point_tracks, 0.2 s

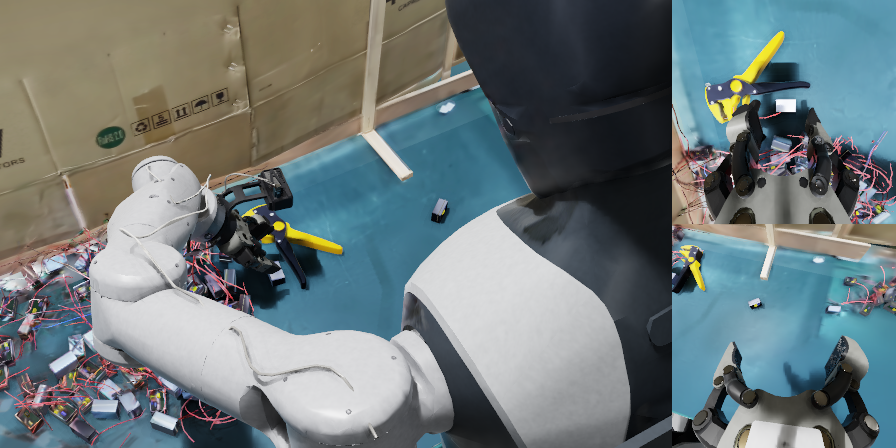R 358 -94 1358, -56 -8 83, 72 -53 44, 121. L -114 48 1371, 53 35 77, 37 73 -58, 57. Camera 1171, 0 -62 -78
0: (618.2, 167.6, 1.259)
1: (529.5, 188.2, 1.328)
2: (582.3, 144.6, 1.389)
10: (220.0, 227.9, 1.278)
11: (274.3, 270.8, 1.349)
12: (259.4, 235.8, 1.393)

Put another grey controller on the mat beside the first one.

10: (216.1, 229.1, 1.279)
11: (270.8, 272.7, 1.348)
12: (256.6, 237.1, 1.393)
